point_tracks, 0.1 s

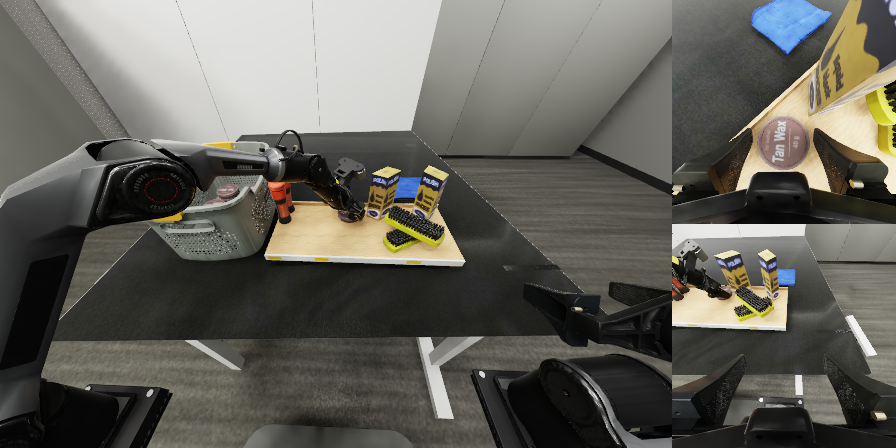R 311 86 250, 0 -7 100, 100 -3 0, 106. L 43 -47 594, 45 31 84, 68 49 -55, 83. Camera 439, -1 -73 -68
0: (802.9, 366.1, 0.131)
1: (530.4, 292.5, 0.251)
2: (629.4, 290.1, 0.250)
10: (331.8, 190.5, 0.494)
11: (363.1, 216.4, 0.566)
12: (338.7, 201.1, 0.622)

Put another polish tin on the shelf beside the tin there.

0: (803.0, 366.1, 0.131)
1: (530.4, 292.4, 0.251)
2: (629.5, 290.0, 0.250)
10: (331.5, 183.2, 0.477)
11: (363.5, 211.5, 0.549)
12: (338.1, 195.9, 0.606)
